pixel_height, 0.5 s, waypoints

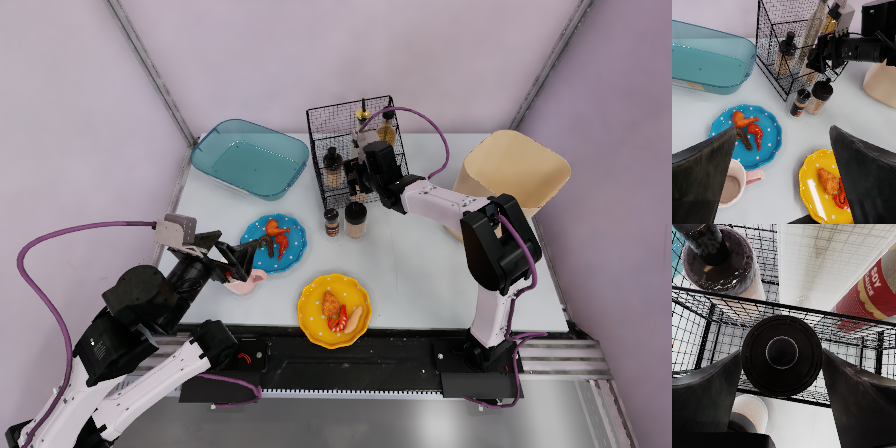R 51 722 586, -32 52 79, 92 -1 38, 71. L -213 539 293, 37 10 92, 92 -19 -34, 86. Camera 849, -2 86 51, 100 3 0

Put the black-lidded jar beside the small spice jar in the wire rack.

R367175190499484500499 L234238310
